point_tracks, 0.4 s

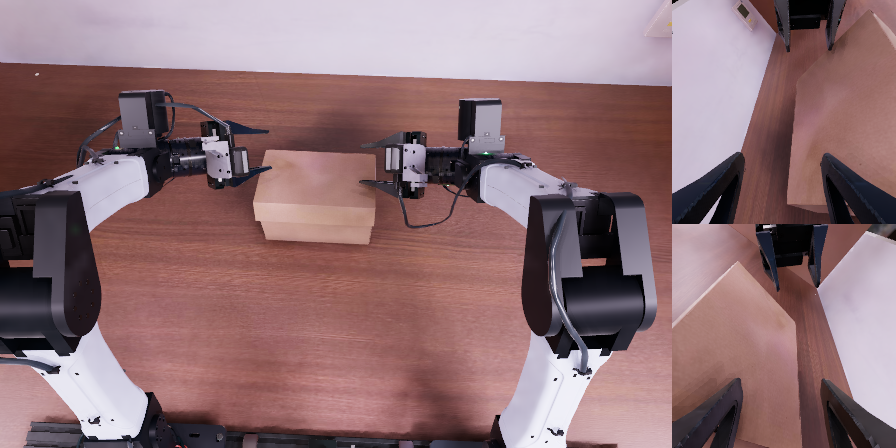R 52 -97 771, -95 -6 32, 2 -99 -14, 54. L -119 -119 770, 90 -15 40, 7 98 21, 53. Camera 802, 0 -45 -89
0: (444.0, 165.6, 0.733)
1: (367.9, 187.2, 0.776)
2: (369.0, 140.8, 0.766)
10: (185.9, 157.3, 0.722)
11: (264.8, 173.0, 0.777)
12: (260.1, 127.2, 0.762)

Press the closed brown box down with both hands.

0: (448.1, 179.7, 0.747)
1: (374.3, 196.0, 0.800)
2: (377.0, 151.3, 0.786)
10: (191.2, 178.4, 0.741)
11: (267.8, 192.4, 0.797)
12: (263.9, 147.8, 0.778)
